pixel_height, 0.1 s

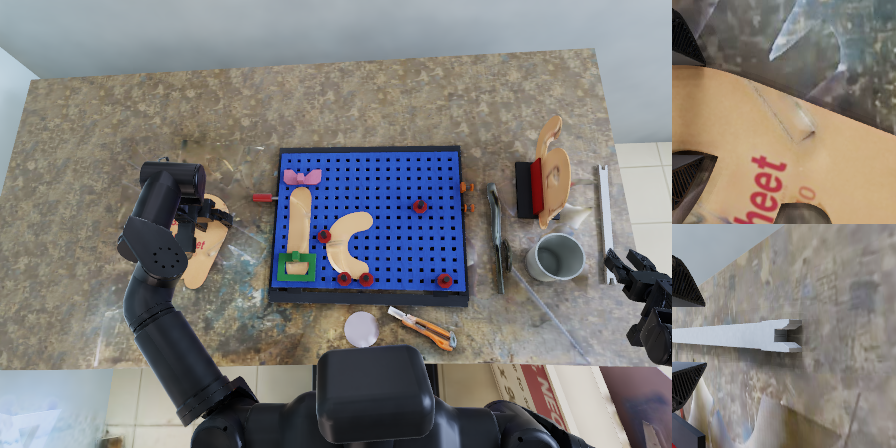R 628 1070 216, 8 70 71, -99 0 11, 43. L -466 1123 342, 0 100 0, -100 0 2, 69. Camera 1127, -9 95 28, 100 9 0

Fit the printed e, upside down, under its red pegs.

R620255057500500500499 L217225004500500500484
